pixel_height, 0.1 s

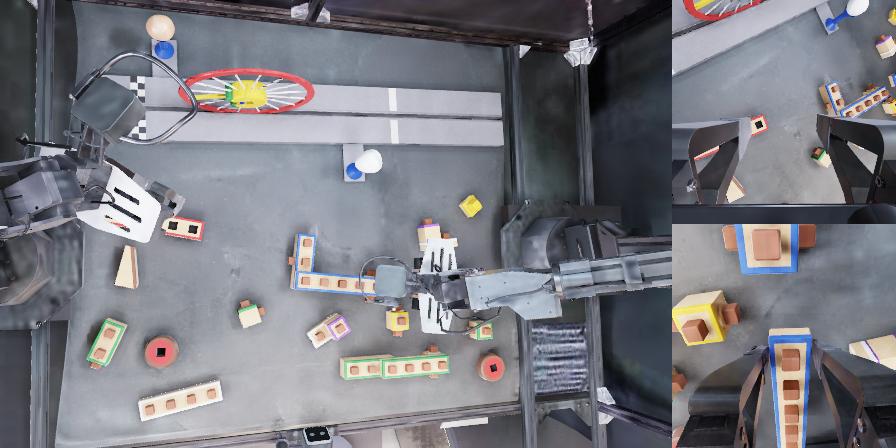R 380 827 -45, 2 100 0, 10 0 100, 31. L -48 623 79, 55 81 20, 78 -42 -46, 49. Camera 870, 27 96 7, 96 -27 0

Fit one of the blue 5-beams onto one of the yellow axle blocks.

R415310078500491502469 L158192247500500500501
